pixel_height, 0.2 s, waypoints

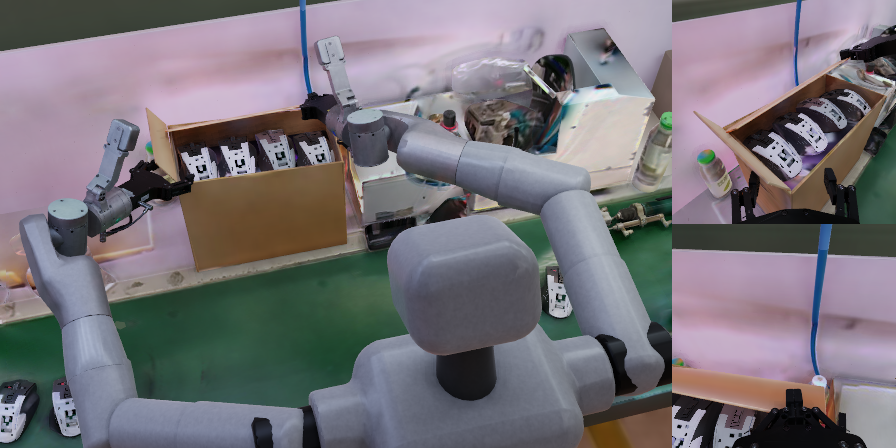R -43 1109 1253, -38 39 84, 91 1 41, 0. L -296 1135 1083, 48 34 81, 86 0 -51, 69. Camera 1440, 0 76 65, 100 0 0

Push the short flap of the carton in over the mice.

R314109311499500499500 L171173305500500500501
